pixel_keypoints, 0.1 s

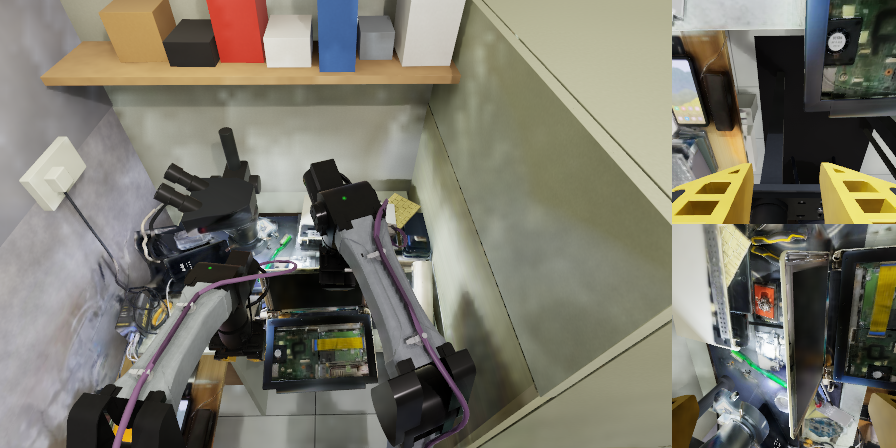R 5 60 695, 0 33 94, 0 94 -33, 93. L -184 265 707, -1 73 69, 100 0 2, 33. Camera 830, 0 -67 -74

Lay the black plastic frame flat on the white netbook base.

R503518500502505500503588500 L399648502425694502395695502
